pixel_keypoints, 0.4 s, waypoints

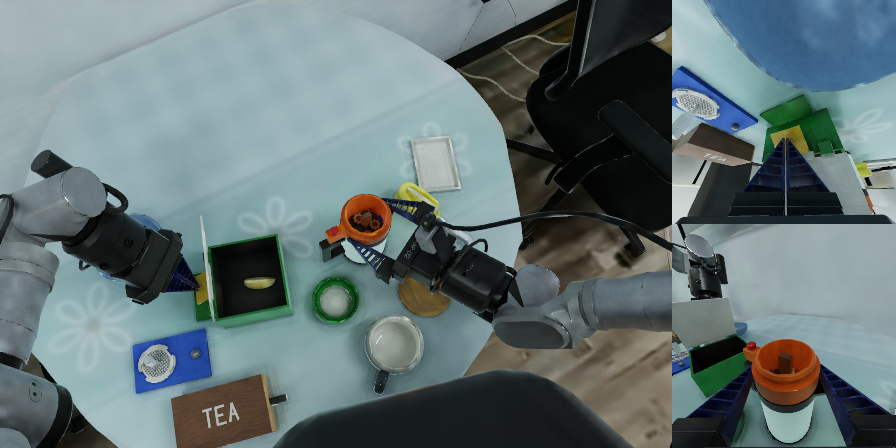R 54 -6 809, -83 -48 27, 55 -77 32, 86. L -249 109 827, 39 47 80, 31 -88 36, 4. Camera 867, 0 -38 -92

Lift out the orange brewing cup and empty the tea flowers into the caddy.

R596536457517515463546450458 L310551500
